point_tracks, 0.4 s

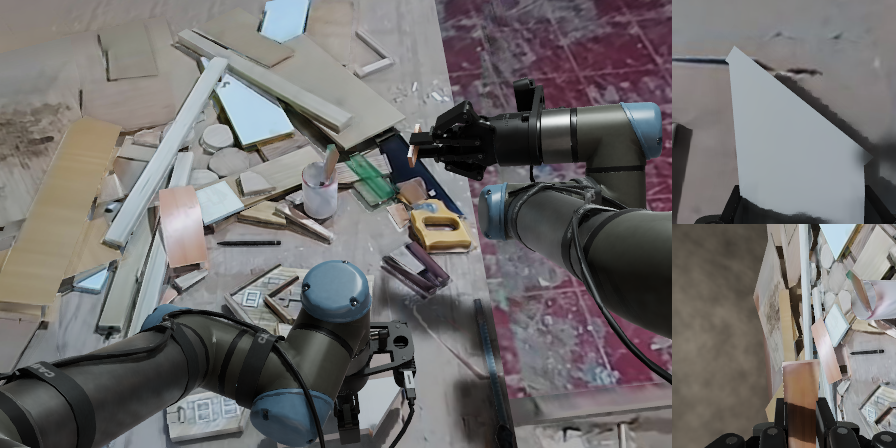R 125 -116 1035, -92 2 40, 30 68 67, 21. L 15 266 999, 7 64 77, 11 76 -64, 72. Camera 990, 0 -64 -77
0: (502.2, 140.2, 0.988)
1: (417.1, 135.0, 1.022)
2: (423.2, 155.8, 1.049)
10: (341.3, 370.1, 0.907)
11: (350.6, 441.1, 0.970)
12: (342.8, 381.0, 1.029)

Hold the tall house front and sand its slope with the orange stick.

0: (502.2, 140.1, 0.988)
1: (418.7, 140.3, 1.029)
2: (421.7, 150.5, 1.042)
10: (341.6, 380.3, 0.926)
11: (348.8, 436.1, 1.001)
12: (344.4, 402.3, 1.035)
